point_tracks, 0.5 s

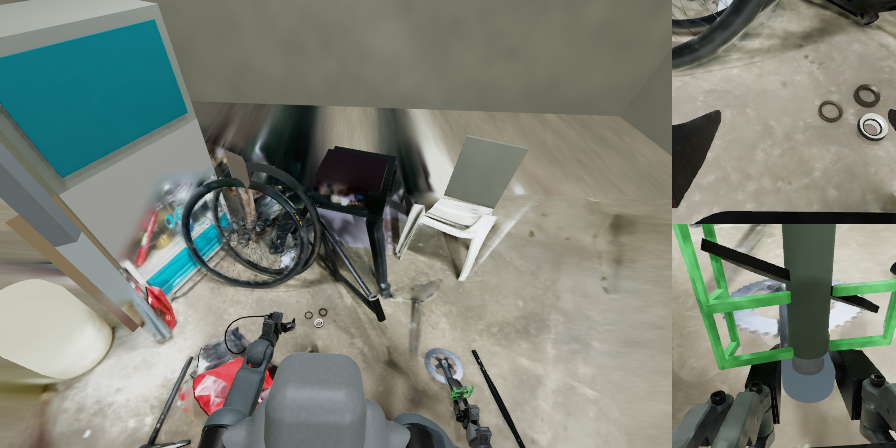R 539 760 1301, -1 -32 95, 100 2 1, 32. L -244 435 1391, 14 -17 98, 98 16 -12, 101. Camera 1555, 3 -68 -73
0: (469.3, 421.5, 1.187)
1: (451.7, 395.5, 1.300)
2: (463.3, 395.6, 1.301)
10: (275.8, 328.8, 1.274)
11: (296.8, 318.2, 1.384)
12: (272.2, 313.3, 1.398)

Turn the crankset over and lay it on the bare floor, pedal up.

0: (468.1, 428.0, 1.199)
1: (454.5, 401.6, 1.313)
2: (459.0, 401.8, 1.313)
